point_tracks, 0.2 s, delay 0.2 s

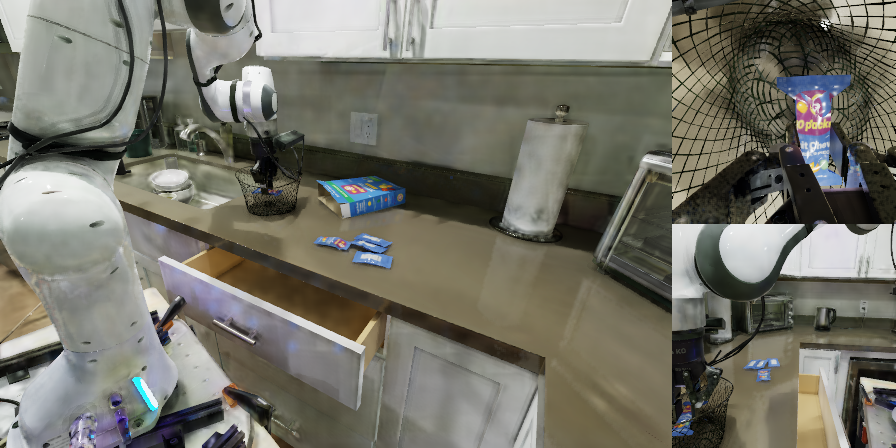R -216 -109 1025, -1 89 46, -28 44 -85, 26. Camera 430, 2 -90 -44
0: (263.8, 151.4, 0.969)
1: (270.6, 186.7, 1.044)
2: (263.8, 191.9, 1.005)

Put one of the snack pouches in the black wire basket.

0: (264.9, 162.6, 0.994)
1: (273.5, 194.8, 1.079)
2: (263.4, 203.0, 1.021)
